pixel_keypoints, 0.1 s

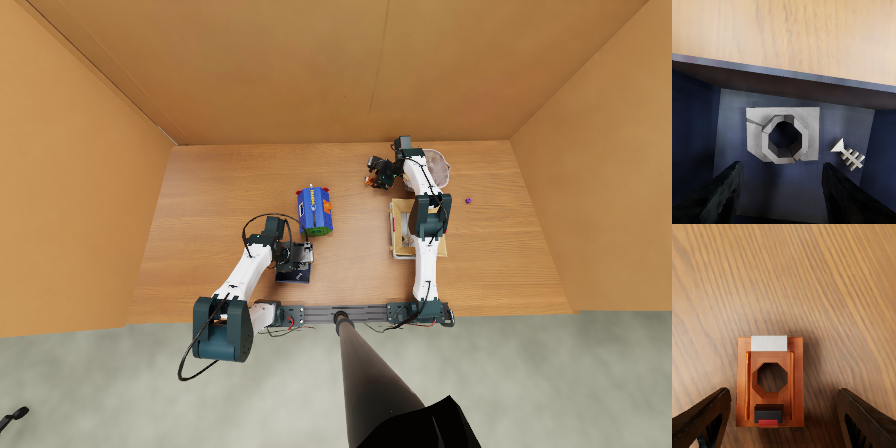R 173 -194 1001, -48 15 87, 32 -89 33, 67. L -145 137 853, 32 33 89, 6 93 -37, 47. Camera 896, 0 -35 -94

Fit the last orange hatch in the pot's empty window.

R556421503534449500540422505 L444545500461570498461540502
